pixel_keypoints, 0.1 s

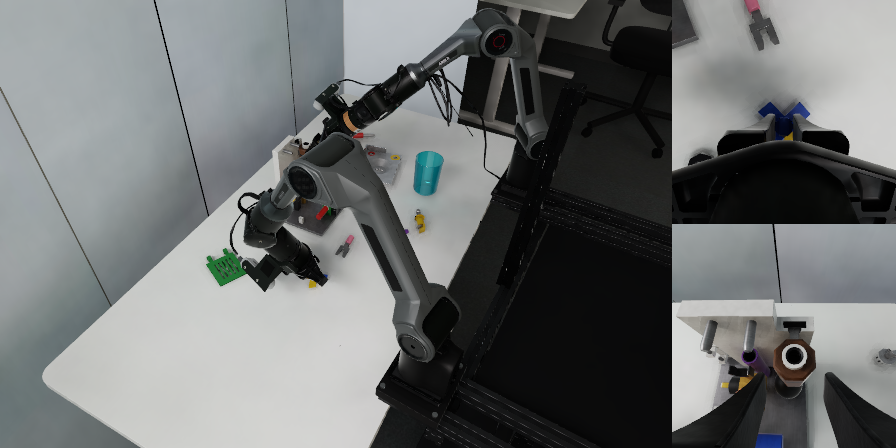R -48 -186 1217, -62 32 71, 45 -60 66, 45. L -51 102 1090, 38 43 82, 64 52 -57, 15. Camera 851, 0 -73 -69

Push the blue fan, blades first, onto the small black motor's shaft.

R512351500475395502486377498 L452539499480575503475567495
